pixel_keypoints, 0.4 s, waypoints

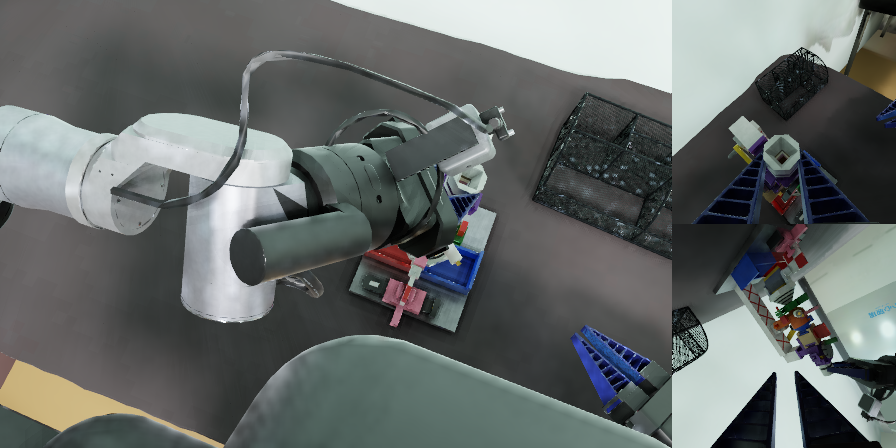R 270 125 721, -62 -67 41, -73 29 -62, 20. L 126 -42 647, 72 -16 67, 37 91 -19, 32. Camera 892, 0 -33 -95

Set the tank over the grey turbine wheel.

R836802500756659502735684498 L525458526628460506610407508
